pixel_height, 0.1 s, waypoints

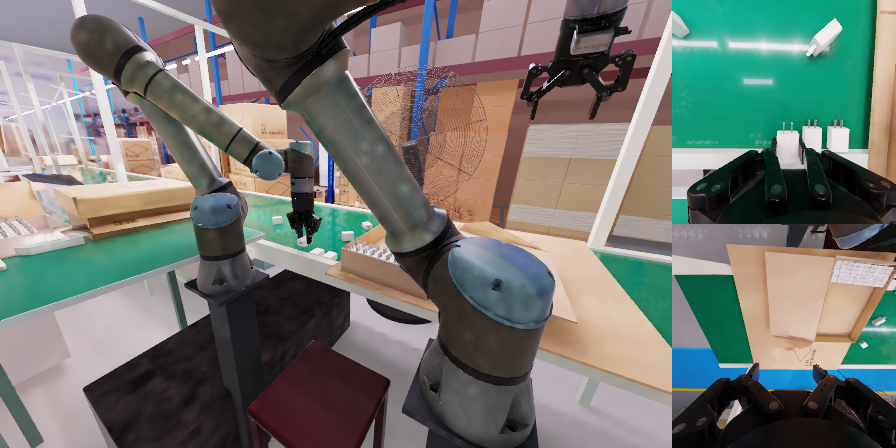R 460 -43 554, 26 88 39, -84 1 55, 87. L -110 326 803, 0 100 0, 84 0 -54, 34. Camera 380, 0 32 95, 100 1 0

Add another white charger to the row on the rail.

L305243038500500500466
